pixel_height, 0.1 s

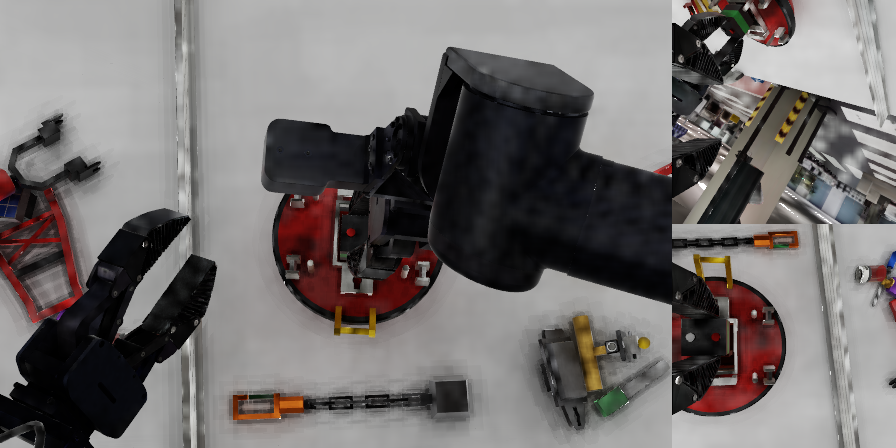R 26 951 240, -25 97 0, 6 1 100, 34. L -119 819 196, 51 26 82, -29 -85 45, 50. Camera 1071, 0 97 25, 100 0 0

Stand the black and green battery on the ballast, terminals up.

R364235116500500500466 L184247252500500500501
